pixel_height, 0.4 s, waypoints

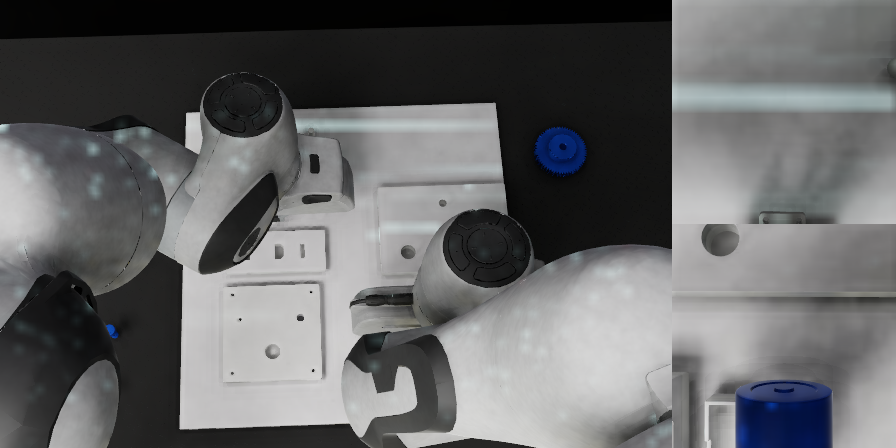R 116 952 212, -1 100 0, 100 1 4, 31. L -80 981 351, 0 100 0, 100 0 5, 8. Camera 1006, 0 95 33, 100 0 0

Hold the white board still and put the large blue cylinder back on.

R442333039499502499493 L266214023500500500493
